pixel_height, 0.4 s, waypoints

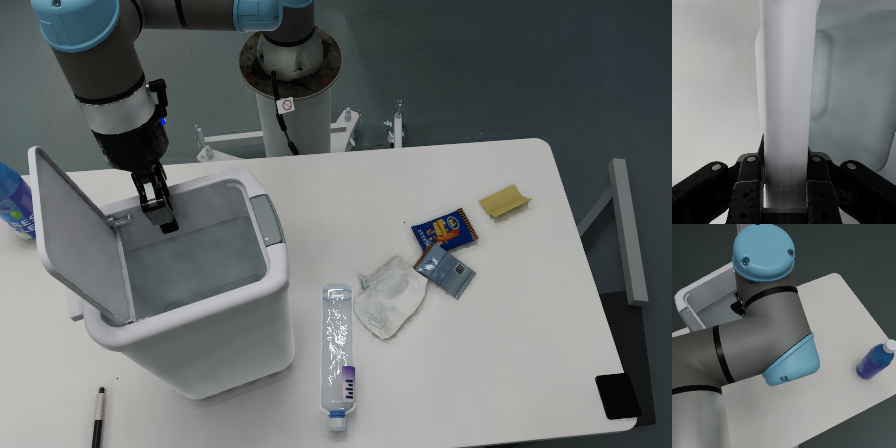R -220 673 361, 9 96 -26, 32 -28 -91, 25. Camera 979, 1 89 46, 100 -1 0

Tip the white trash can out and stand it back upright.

R167218302500500500475
